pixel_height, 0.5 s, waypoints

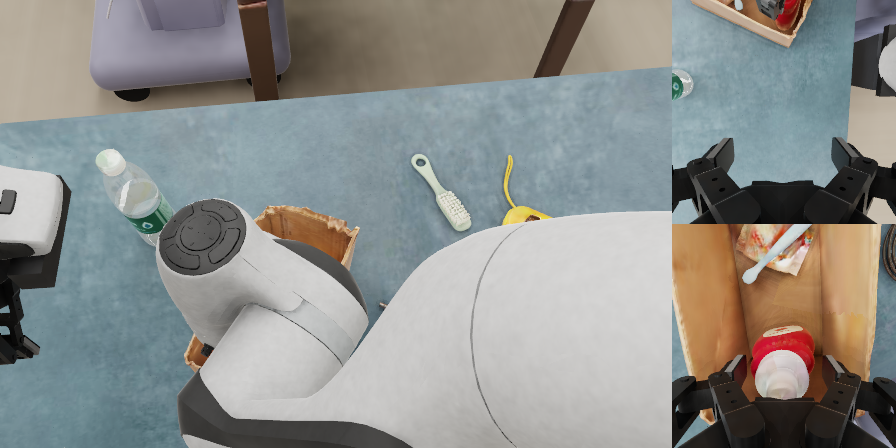R -106 726 211, -1 100 1, 90 1 -43, 68. L -302 559 211, -1 100 -3, 8 -3 -100, 85. Camera 866, 0 88 48, 100 0 0

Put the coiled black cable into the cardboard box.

R268321242494505501474 L035306307
